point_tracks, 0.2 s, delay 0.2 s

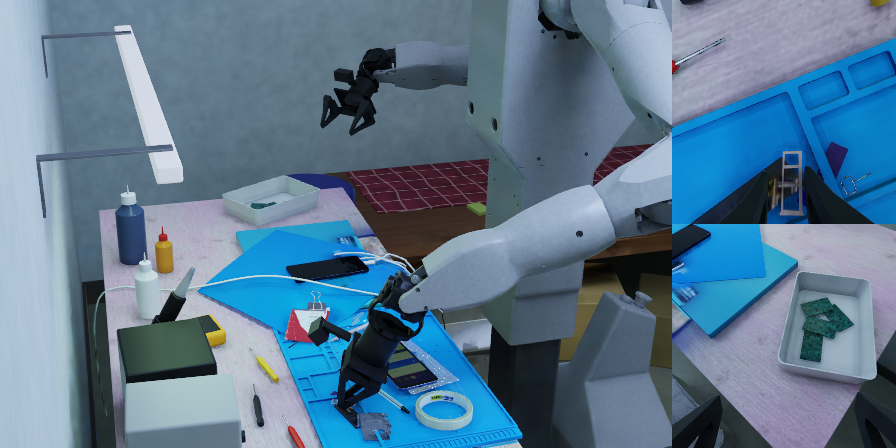R 5 -236 2390, -48 78 -40, -81 -23 54, 82. L 13 278 1574, -46 80 39, 11 -38 92, 23. Camera 888, 0 -92 -39
0: (361.5, 91.1, 2.438)
1: (355.5, 130.5, 2.363)
2: (321.2, 123.1, 2.417)
10: (379.7, 341.0, 1.528)
11: (345.6, 390.5, 1.594)
12: (342.9, 405.0, 1.554)

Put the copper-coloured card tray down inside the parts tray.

0: (361.5, 91.0, 2.438)
1: (355.5, 130.4, 2.362)
2: (321.3, 123.1, 2.417)
10: (379.4, 343.5, 1.527)
11: (345.0, 392.4, 1.593)
12: (342.3, 407.5, 1.553)
